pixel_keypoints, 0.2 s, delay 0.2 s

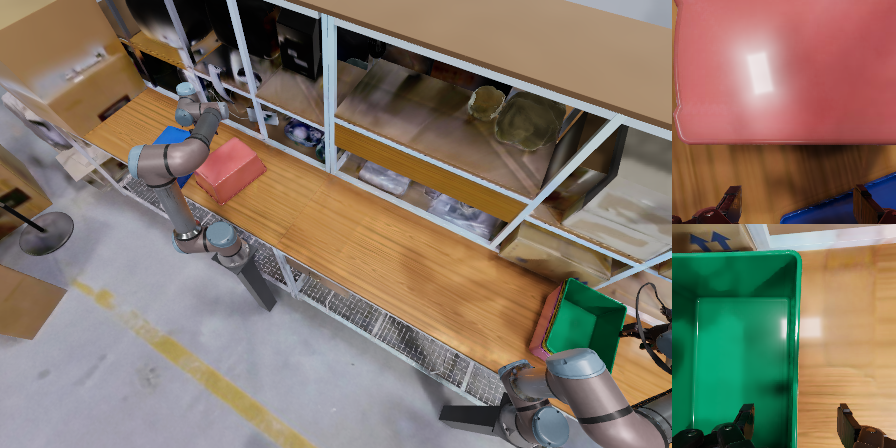R 1064 420 1176, -5 42 90, 83 52 -20, 68. L -665 -446 1713, 0 49 87, -68 64 -36, 88. Camera 1479, 0 -48 -88

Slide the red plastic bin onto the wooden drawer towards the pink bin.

R825668500780662501808685499 L368355517368389516384372516
